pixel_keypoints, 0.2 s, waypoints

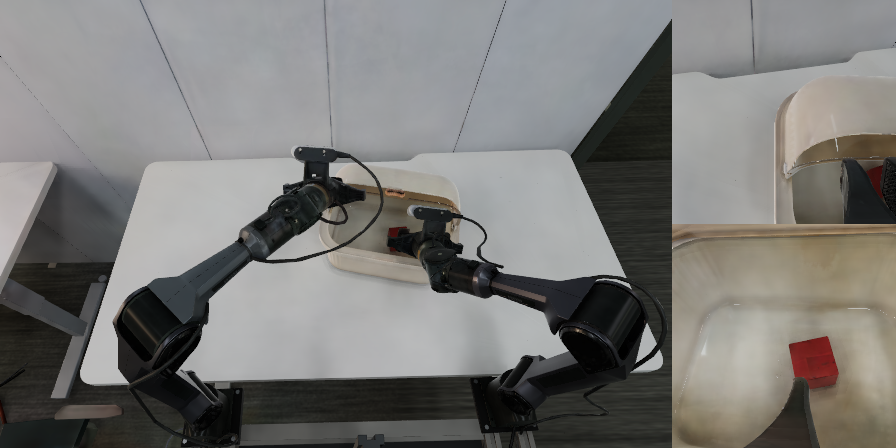R 192 26 904, -2 -25 97, 99 10 4, 65. L -6 -84 818, 25 -29 92, 97 9 -23, 15. Camera 959, -2 -53 -85

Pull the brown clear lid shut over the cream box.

R613542472578513476617520476 L481460500504442501490441499
